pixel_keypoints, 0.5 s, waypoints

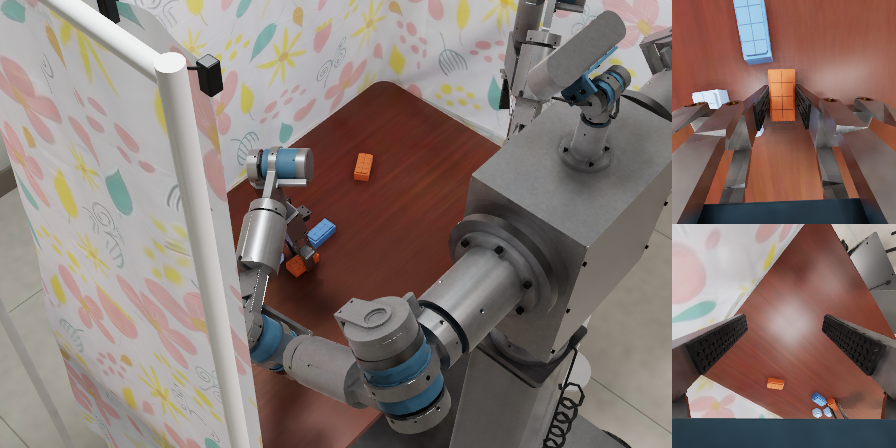R 358 -205 1865, 0 65 76, 2 76 -65, 92. L -67 71 1819, 19 48 86, 68 56 -46, 31. Camera 1463, 0 -64 -77

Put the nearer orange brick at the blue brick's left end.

R678288499 L453502503470546508463539499
